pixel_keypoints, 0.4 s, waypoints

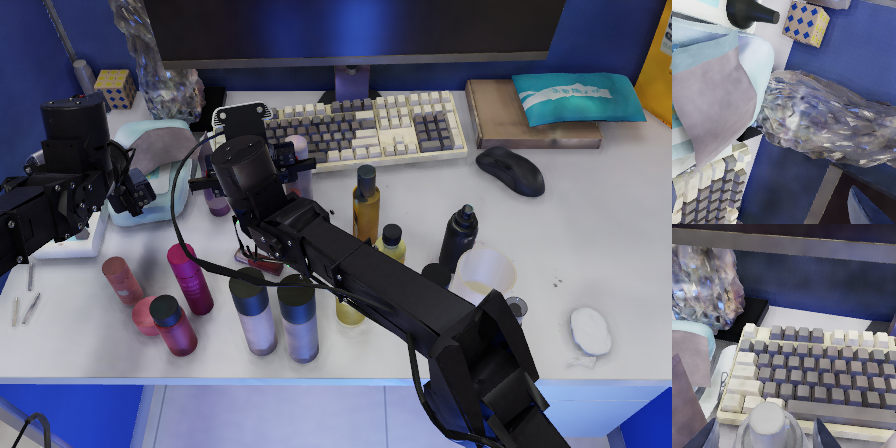R -126 -107 788, -22 -55 80, 97 -19 13, 47. L -307 -115 779, -15 -39 91, -31 -85 -42, 87. Camera 710, -1 -60 -80

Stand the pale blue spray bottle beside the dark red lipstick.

R422449515405392518421387511 L266417502269326501305432503
